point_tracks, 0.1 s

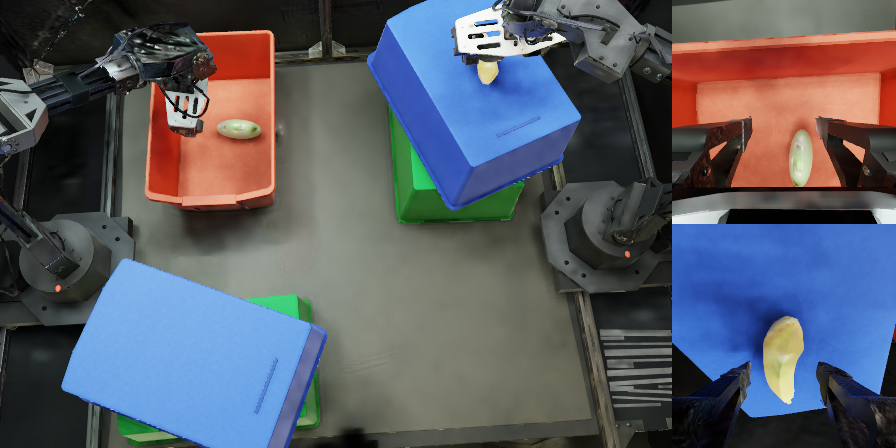R 220 -253 873, -9 -8 99, -99 15 -8, 53. L -260 -190 1067, -23 31 92, 2 -95 32, 56. Camera 1061, -1 -31 -95
0: (517.8, 31.9, 0.754)
1: (509.7, 48.9, 0.876)
2: (461.8, 55.0, 0.871)
10: (191.6, 83.2, 0.956)
11: (193.3, 99.8, 1.079)
12: (189.3, 137.6, 1.055)

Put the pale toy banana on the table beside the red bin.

0: (515.8, 32.4, 0.755)
1: (507.2, 49.6, 0.877)
2: (461.4, 55.6, 0.872)
10: (191.6, 83.2, 0.956)
11: (193.2, 100.1, 1.079)
12: (189.3, 137.4, 1.055)
